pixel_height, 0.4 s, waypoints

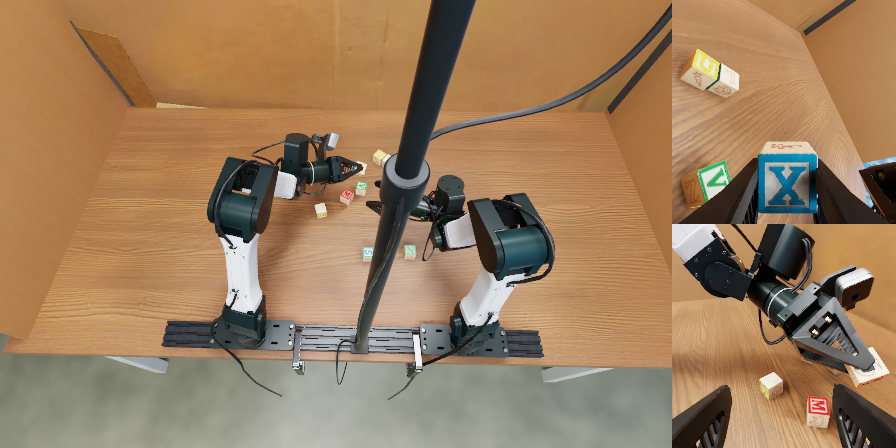R 87 776 516, -92 9 38, 38 0 92, 60. L 41 813 624, 92 27 30, 38 -80 -47, 29. Camera 930, -1 87 49, 100 1 0

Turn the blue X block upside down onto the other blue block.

R375203168502488509499 L350188161451505462471
